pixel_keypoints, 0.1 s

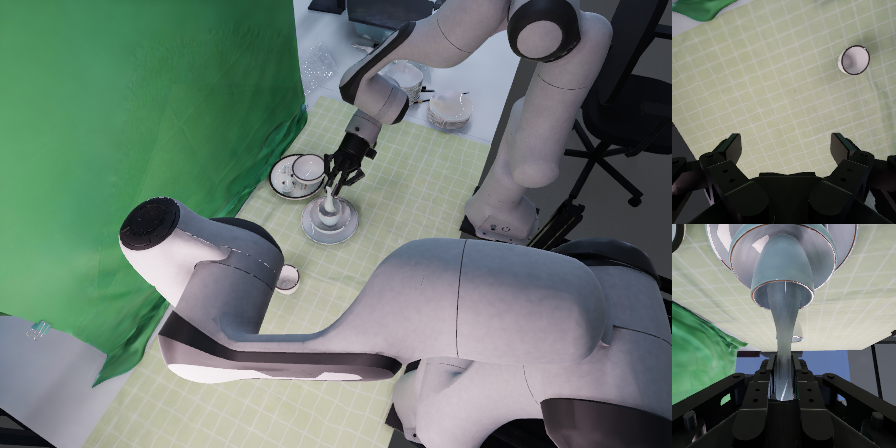R -10 -100 1094, -47 88 5, 84 46 -27, 15. L -202 166 704, 0 51 86, 71 -61 36, 85. Camera 1061, 0 -51 -86

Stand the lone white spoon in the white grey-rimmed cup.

R515397517493451514499456518 L370601500412607501363670498
